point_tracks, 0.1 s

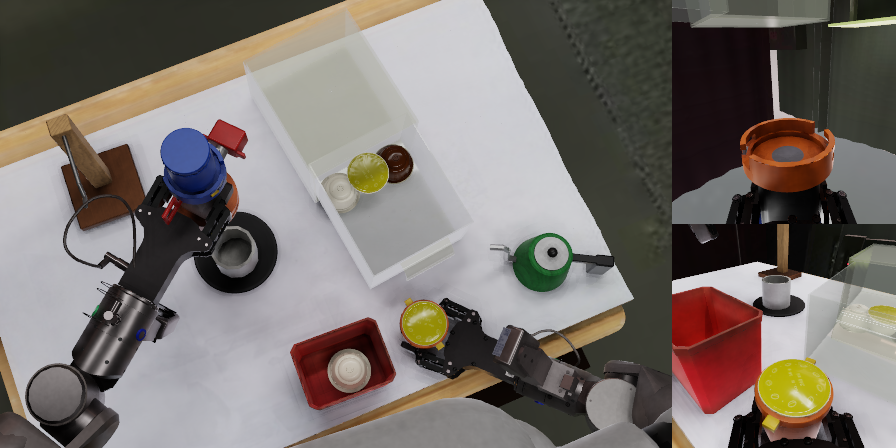R 111 134 1199, -87 -33 37, 43 -87 23, 52. L -145 -42 998, 46 -86 24, -89 -44 12, 48. Camera 1214, 0 -26 -97
0: (507.8, 363.4, 1.154)
1: (409.8, 352.6, 1.191)
2: (432.6, 302.7, 1.207)
10: (145.6, 281.5, 0.969)
11: (174.6, 170.9, 1.002)
12: (229.5, 198.5, 0.994)

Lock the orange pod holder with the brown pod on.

0: (507.8, 363.4, 1.154)
1: (412.1, 347.5, 1.193)
2: (430.4, 307.7, 1.206)
10: (145.3, 281.3, 0.969)
11: (180.3, 173.6, 1.001)
12: (223.6, 195.5, 0.994)
